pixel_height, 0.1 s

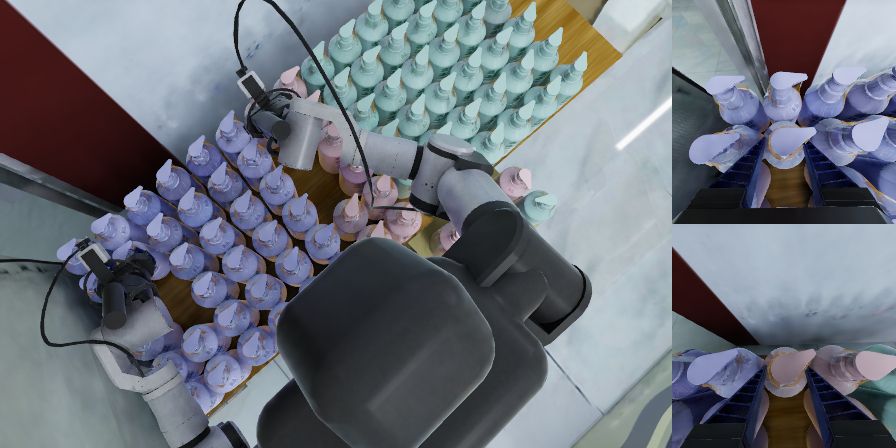R -177 1043 453, -45 72 53, 76 0 65, 55. L -461 1043 106, -42 72 56, 80 0 60, 56. Camera 1230, 0 99 17, 100 0 0

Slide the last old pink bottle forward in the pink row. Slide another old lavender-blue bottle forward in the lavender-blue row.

R259108187500500500460 L126257185499500499460
